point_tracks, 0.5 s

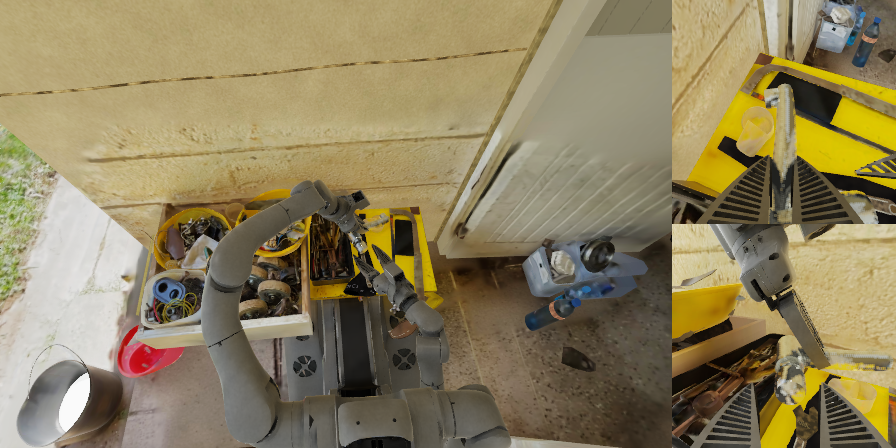R 101 102 1172, -49 -55 68, 86 -46 24, 67. L 100 11 1223, 47 27 84, 39 79 -47, 22. Camera 1199, -2 -50 -87
0: (385.5, 276.0, 1.091)
1: (354.6, 259.3, 1.161)
2: (375.5, 247.4, 1.182)
10: (349.1, 217.8, 1.122)
11: (366.1, 231.8, 1.214)
12: (361.2, 222.5, 1.233)

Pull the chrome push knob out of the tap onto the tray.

0: (380.9, 270.2, 1.109)
1: (355.8, 251.1, 1.184)
2: (367.0, 244.8, 1.196)
10: (349.6, 217.3, 1.120)
11: (365.3, 228.7, 1.217)
12: (363.0, 224.3, 1.226)
